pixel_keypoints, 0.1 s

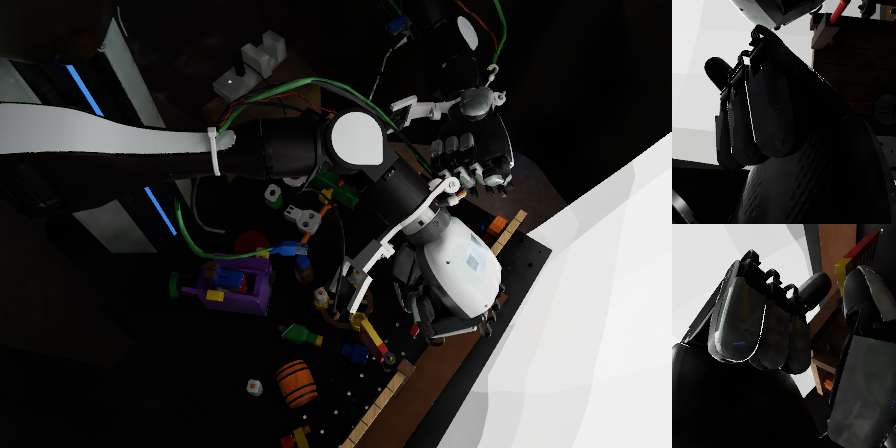R 109 106 568, 12 37 92, -78 -54 31, 12, tips 39 90 68, 39 53 72, 24 75 5, 40 72 -8, 55 71 -20. L 164 -89 519, 0 15 -99, 26 95 14, 53, tips 16 -111 82, 17 -33 85, 14 -73 18, 31 -74 7, 48 -74 -3. Camera 665, 0 -48 -88

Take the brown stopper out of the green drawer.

R581588432595643439568615447 L630368501658413502639313504m500500500
